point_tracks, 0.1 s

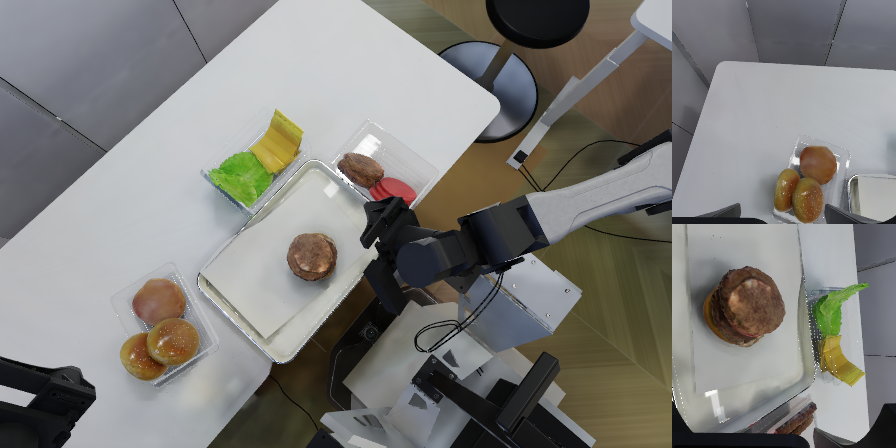R 72 -13 650, -69 -14 71, -43 -71 -56, 55. L -338 210 431, -57 -27 77, 61 -77 18, 74. Camera 765, 0 -23 -97
0: (435.8, 226.6, 0.565)
1: (383.7, 231.4, 0.670)
2: (368.4, 201.2, 0.629)
10: (46.1, 484.5, 0.338)
11: (80.2, 367.4, 0.440)
12: (20.3, 435.3, 0.423)

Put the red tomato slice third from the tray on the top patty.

0: (442.2, 184.0, 0.564)
1: (400.7, 223.7, 0.666)
2: (372.8, 186.1, 0.644)
10: (46.0, 484.4, 0.338)
11: (80.3, 367.4, 0.440)
12: (20.5, 435.3, 0.423)
